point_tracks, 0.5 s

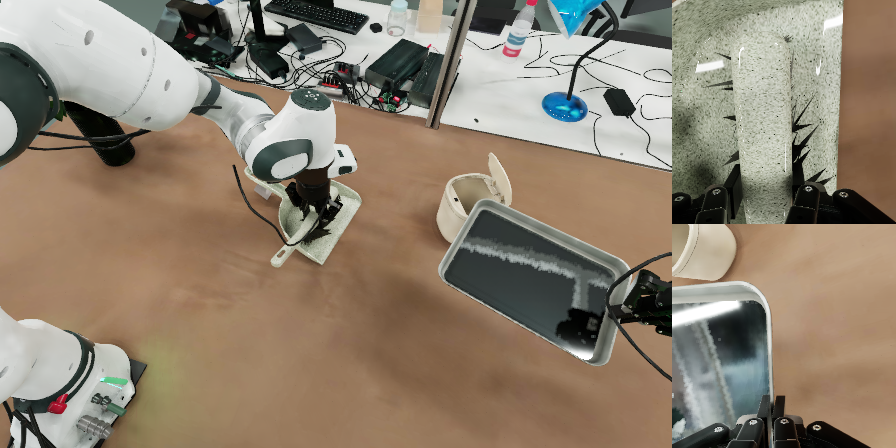R 428 135 547, -30 33 89, 76 64 2, 6. L -53 -14 899, -1 56 83, 88 39 -25, 36. Camera 798, 0 -56 -83
0: (720.5, 303.3, 0.439)
1: (614.5, 308.5, 0.546)
2: (627.6, 319.7, 0.547)
10: (312.6, 187.0, 0.800)
11: (324.4, 222.9, 0.892)
12: (304.7, 214.0, 0.906)

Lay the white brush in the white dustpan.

0: (720.3, 303.3, 0.439)
1: (615.9, 309.9, 0.547)
2: (625.9, 318.4, 0.547)
10: (315.7, 187.9, 0.811)
11: (333.2, 225.2, 0.899)
12: (303.5, 212.1, 0.922)
